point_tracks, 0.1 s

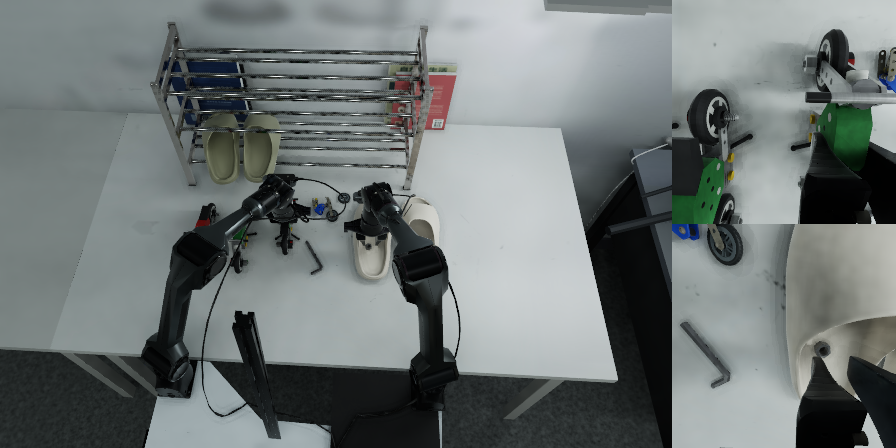R 92 43 1470, 1 51 86, 100 0 -1, 27. L -137 -13 1509, 1 30 96, 100 1 -1, 23. Camera 1351, -1 -51 -86
0: (372.6, 217.0, 1.367)
1: (361.6, 240.2, 1.471)
2: (379.3, 240.2, 1.470)
10: (281.5, 204.8, 1.394)
11: (293.9, 219.3, 1.508)
12: (278.3, 219.1, 1.509)

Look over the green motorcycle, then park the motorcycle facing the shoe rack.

0: (372.6, 217.0, 1.367)
1: (361.7, 240.2, 1.471)
2: (379.2, 240.3, 1.470)
10: (281.6, 204.1, 1.397)
11: (289.9, 218.2, 1.511)
12: (282.6, 218.1, 1.512)
